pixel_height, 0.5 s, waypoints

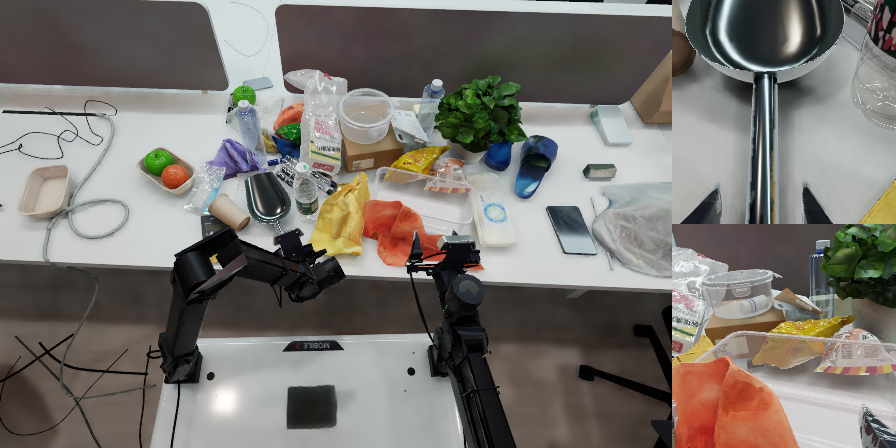R 235 757 437, -9 3 100, 99 10 9, 88. L -125 896 480, -37 43 82, 91 1 41, 38. Camera 925, 0 85 53, 100 -1 0

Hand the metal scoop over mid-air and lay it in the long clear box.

R436236168 L287248017499500500462
